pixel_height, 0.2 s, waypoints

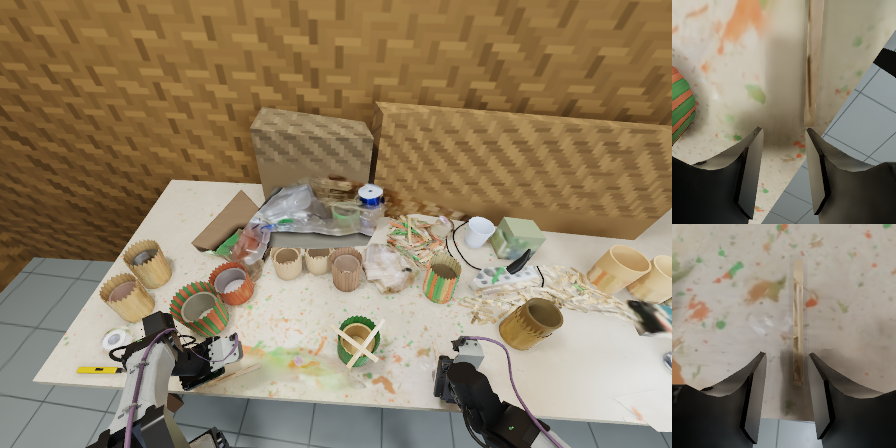R 291 824 239, -3 63 77, 100 9 -4, 37. L -317 820 248, 32 91 26, 34 15 -93, 38. Camera 870, 1 73 68, 100 -2 0

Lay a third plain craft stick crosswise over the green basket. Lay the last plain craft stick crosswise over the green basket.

R443379035495501496501 L211374036493499495499
